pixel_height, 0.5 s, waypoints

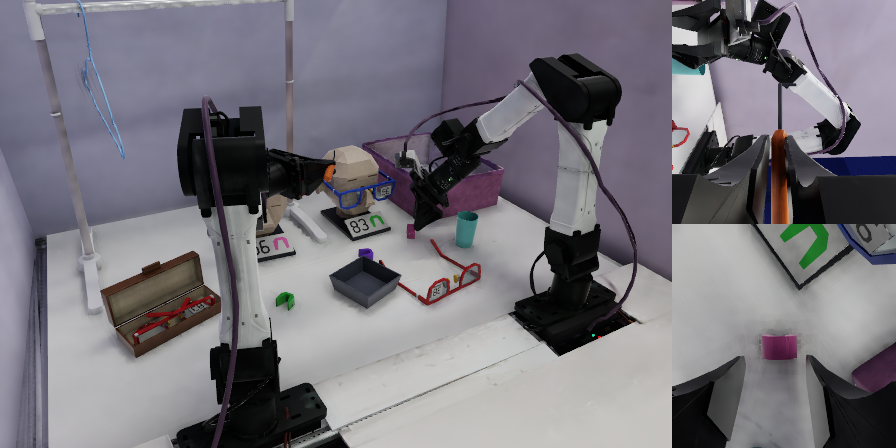R 194 560 1025, -69 72 7, 12 2 99, 44. L -18 363 872, 68 -4 73, -4 -100 -2, 12. Camera 610, 0 49 87, 100 -1 0

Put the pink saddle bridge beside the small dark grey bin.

R415225031500502500501 L325165248500499500488
